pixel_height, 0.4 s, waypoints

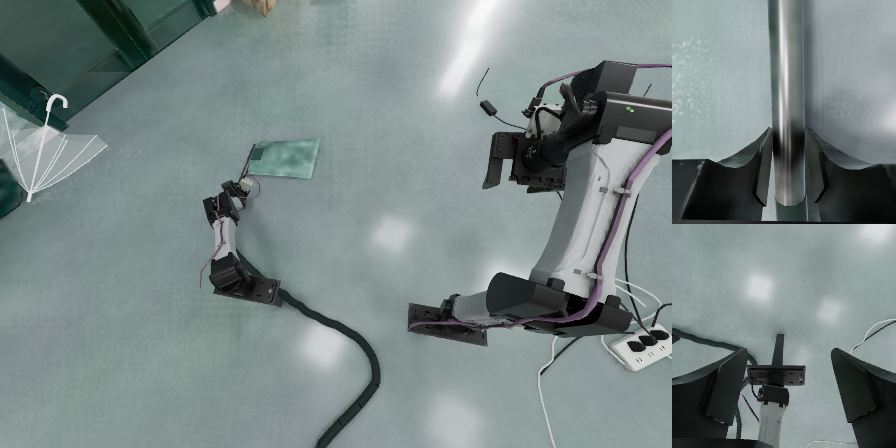R 335 474 311, 7 90 44, 98 2 -18, 87. L -660 1077 724, -36 56 74, 74 66 -14, 34. Camera 1105, -9 89 44, 100 10 0

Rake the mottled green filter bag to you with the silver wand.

R509185630 L239194032500509498466
